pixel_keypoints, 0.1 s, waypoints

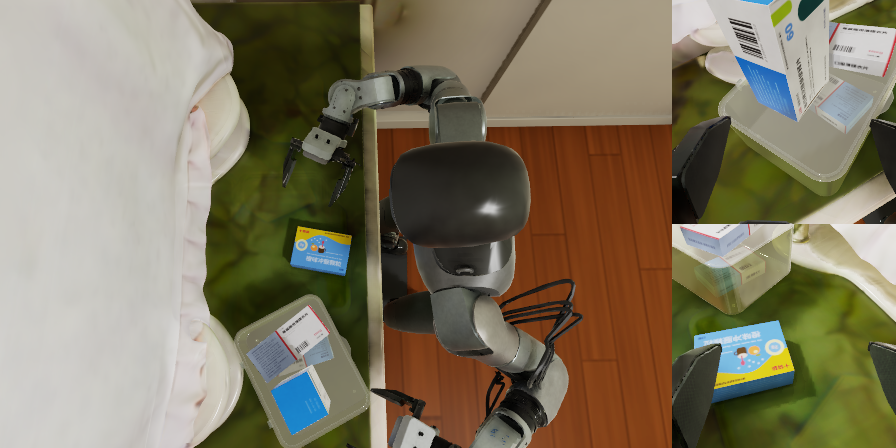R -48 -58 829, -38 90 22, -91 -40 8, 82. L 46 300 719, -84 -24 48, 45 -81 37, 82. Camera 945, 0 -22 -98

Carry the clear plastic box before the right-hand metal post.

R492376492498488501444459493 L606845512547745515519838512
